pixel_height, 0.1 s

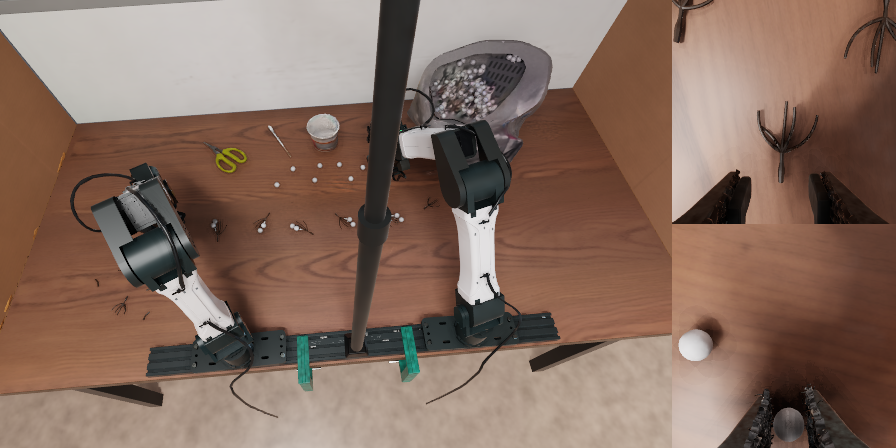R 112 862 681, -13 91 40, 94 0 33, 13. L -435 835 438, -34 94 3, 12 2 99, 27. Camera 879, -2 86 51, 100 2 0

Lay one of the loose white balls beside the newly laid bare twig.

R381168027500500500495 L166244044500500500499
